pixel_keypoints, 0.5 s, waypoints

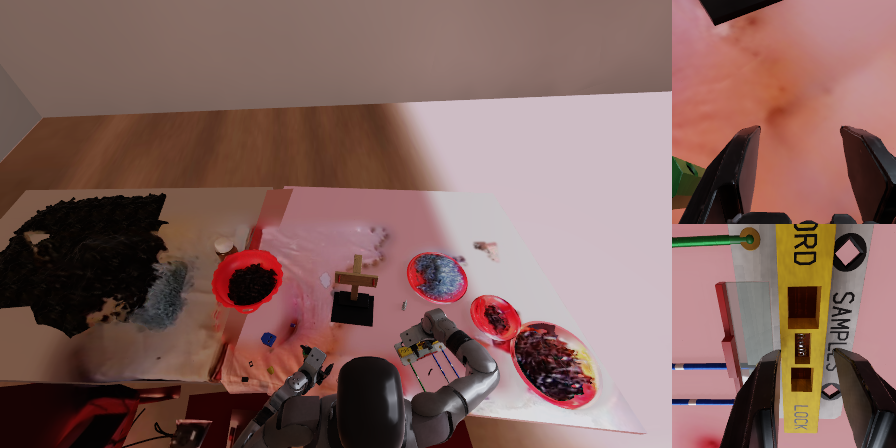R 285 392 1040, -1 66 75, -34 -71 62, 30. L -34 438 1004, 52 -8 85, 77 47 -42, 45. Camera 1077, 1 -65 -76

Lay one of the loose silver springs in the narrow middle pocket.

R594652487591687485581662491 L467731501498715499481692503
